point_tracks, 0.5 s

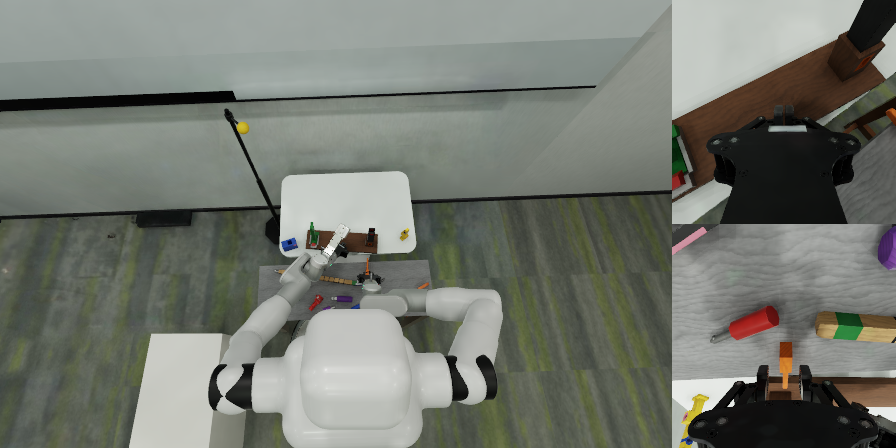R 125 200 1311, 4 -13 99, -100 -5 4, 26. L 29 87 1388, 38 -24 89, 83 51 -22, 2. Camera 1368, -2 -38 -93
0: (369.9, 285.3, 1.192)
1: (374.1, 275.9, 1.310)
2: (362.3, 275.3, 1.312)
10: (331.6, 254.5, 1.281)
11: (345.4, 246.5, 1.385)
12: (340.9, 243.7, 1.390)

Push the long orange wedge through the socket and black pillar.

0: (368.5, 283.2, 1.217)
1: (373.1, 274.6, 1.335)
2: (361.4, 273.8, 1.337)
10: (335.0, 251.6, 1.302)
11: (348.3, 244.4, 1.407)
12: (344.0, 241.6, 1.411)
